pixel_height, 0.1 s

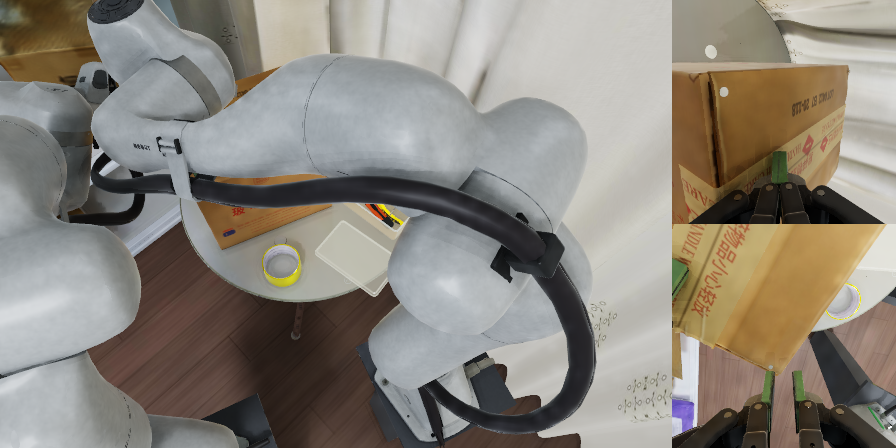R -246 736 473, 1 100 -1, 85 -1 -53, 20. L -275 771 603, 70 60 39, 52 -80 29, 0. Camera 1055, 0 89 45, 100 0 0

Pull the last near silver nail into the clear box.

R189171309501501501501 L194129270498500503501
